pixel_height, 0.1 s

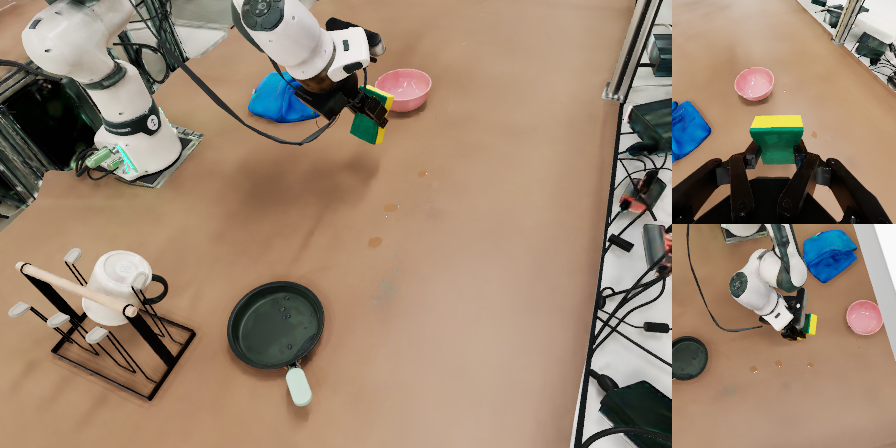R -8 594 806, 36 85 38, 71 1 -70, 48. Camera 730, -9 75 66, 99 13 0

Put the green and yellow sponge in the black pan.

R360121146506497496460
